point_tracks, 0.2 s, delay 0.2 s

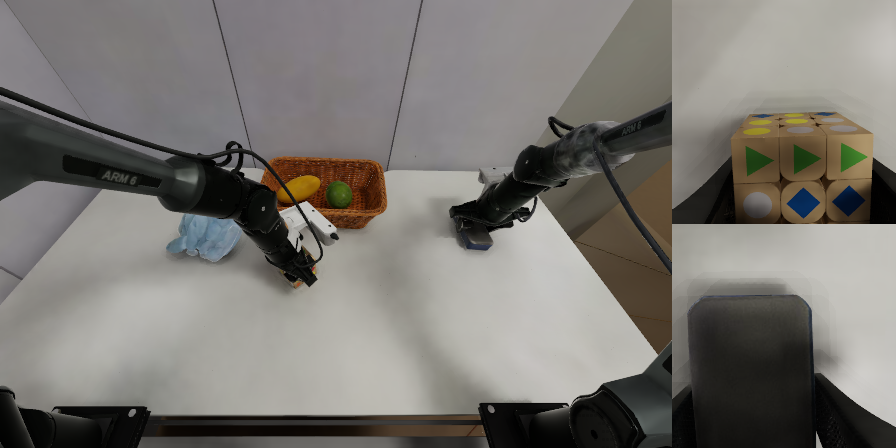R 326 6 616, -2 44 90, 100 2 2, 57. L -80 83 525, 17 51 84, 66 58 -48, 55. Camera 483, 2 -66 -75
0: (503.2, 200.1, 0.509)
1: (456.8, 226.4, 0.616)
2: (488.8, 226.9, 0.617)
10: (274.8, 237.4, 0.424)
11: (307.8, 277.5, 0.507)
12: (286.1, 253.1, 0.543)

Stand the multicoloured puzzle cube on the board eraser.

0: (502.7, 206.1, 0.472)
1: (462.7, 233.0, 0.580)
2: (478.5, 233.3, 0.580)
10: (258.7, 226.6, 0.388)
11: (288.5, 263.3, 0.483)
12: (275.9, 253.5, 0.497)
